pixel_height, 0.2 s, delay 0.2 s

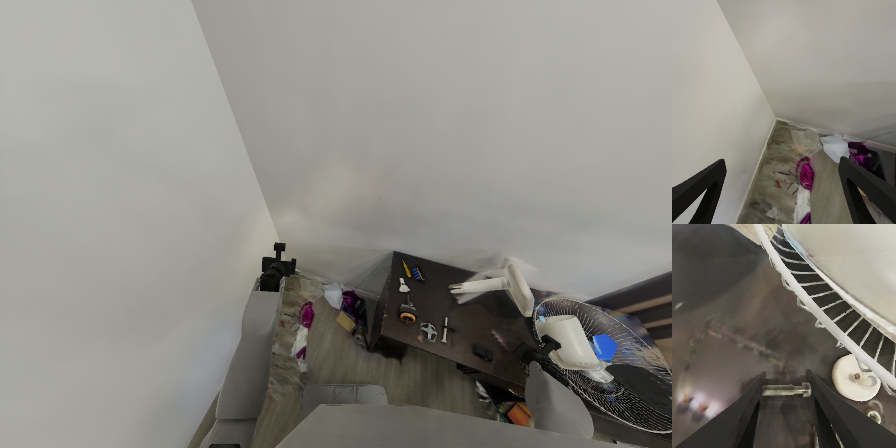R 785 921 126, 49 73 47, 69 0 -73, 38. L -238 739 435, -9 62 78, 99 16 -1, 89. Base. Camera 958, 0 75 66, 100 0 0

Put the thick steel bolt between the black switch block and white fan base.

R525347064500500500462
